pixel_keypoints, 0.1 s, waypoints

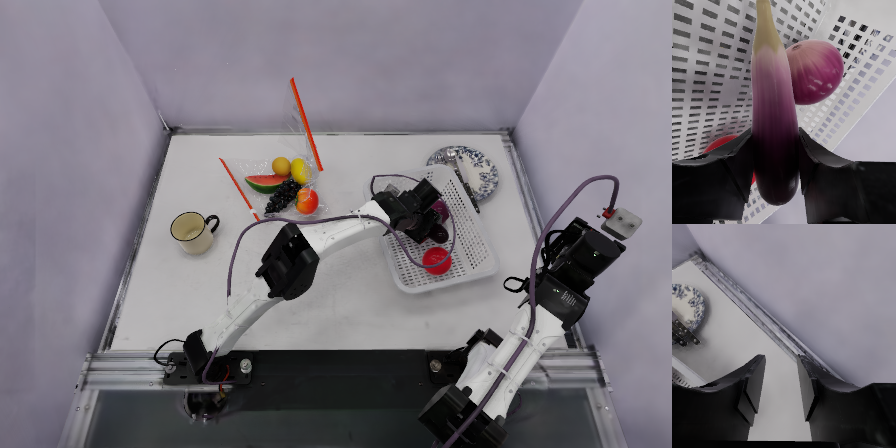R 499 50 779, 66 -39 64, 71 60 -37, 34. L 252 9 1007, 43 3 90, 55 -80 -24, 41. Camera 944, -1 -52 -86

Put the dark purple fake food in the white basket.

R724577500727522501755549498 L585504505599501507594510498
